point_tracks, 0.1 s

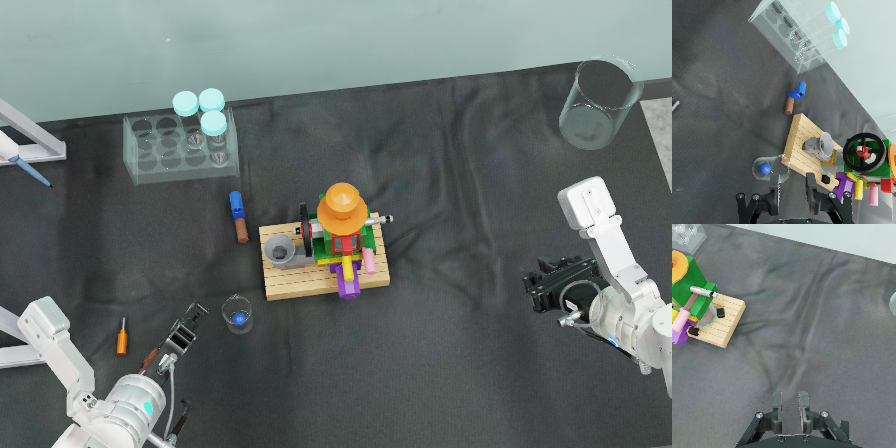R 240 55 986, -33 -25 91, 88 -42 21, 16. L -179 119 1001, 20 -46 87, 61 -63 -47, 25. Camera 1083, 0 -44 -90
0: (602.5, 305.4, 0.877)
1: (526.5, 277.1, 0.982)
2: (551.8, 264.0, 0.989)
10: (146.5, 385.7, 0.897)
11: (196.3, 312.2, 0.990)
12: (176.4, 333.8, 1.012)

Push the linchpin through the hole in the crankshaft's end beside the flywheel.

0: (602.5, 305.4, 0.876)
1: (526.7, 277.1, 0.982)
2: (551.7, 264.1, 0.989)
10: (130.3, 408.8, 0.904)
11: (179.6, 334.6, 0.999)
12: (155.4, 352.1, 1.018)
